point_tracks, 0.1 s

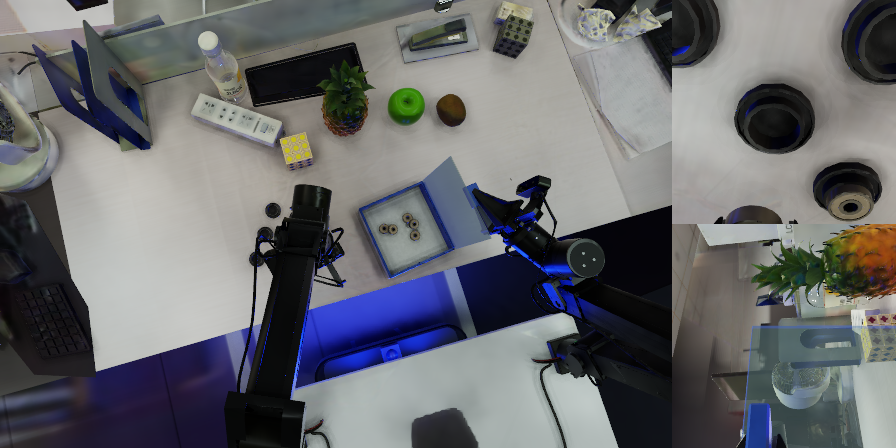R 248 -49 722, -76 -65 3, -11 19 98, 8. L -23 40 836, 12 8 99, -49 -86 14, 21. Camera 882, 1 -13 -99
0: (529.2, 240.2, 0.718)
1: (479.9, 194.2, 0.709)
2: (472.8, 198.2, 0.736)
10: (314.7, 241.3, 0.718)
11: (320.1, 235.1, 0.839)
12: (329.9, 252.5, 0.834)

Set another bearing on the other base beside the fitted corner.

0: (528.7, 240.5, 0.719)
1: (477.9, 195.5, 0.714)
2: (472.9, 198.5, 0.734)
10: (306.6, 244.7, 0.724)
11: (314.3, 239.6, 0.845)
12: (321.4, 252.3, 0.841)
